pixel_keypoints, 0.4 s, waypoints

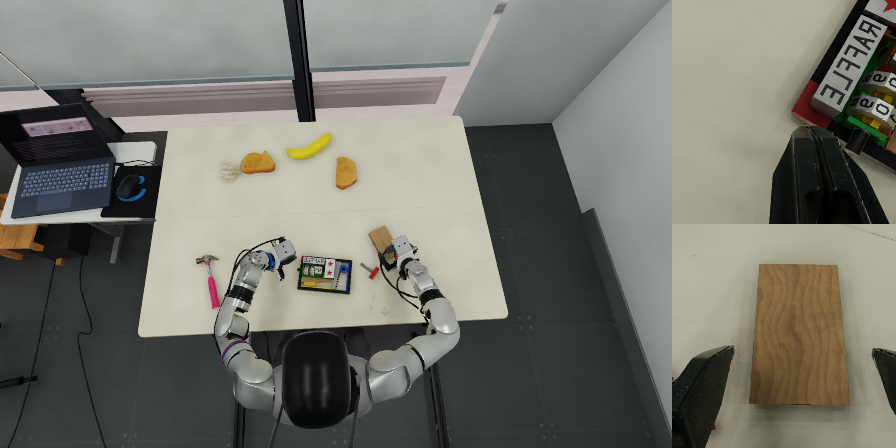R 181 80 1098, -35 -41 84, 89 -42 17, 81. L -135 109 1077, 60 -2 80, 44 84 -31, 0. Camera 1104, 0 -35 -94

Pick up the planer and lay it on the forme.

R567553535534537531562516532 L430556500
